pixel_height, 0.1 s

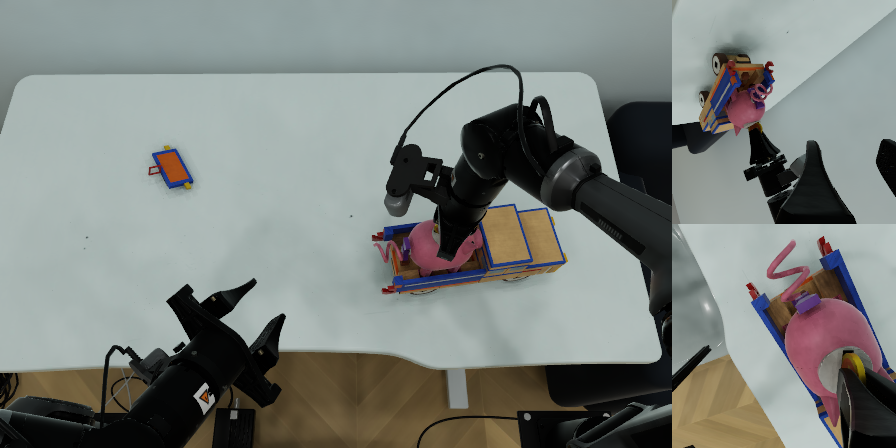R 160 655 283, -1 100 1, 36 0 93, 4. L -80 566 148, 38 57 73, -64 -41 65, 44. Camera 854, 1 92 40, 100 -1 0

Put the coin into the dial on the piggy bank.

R448229195499502499496
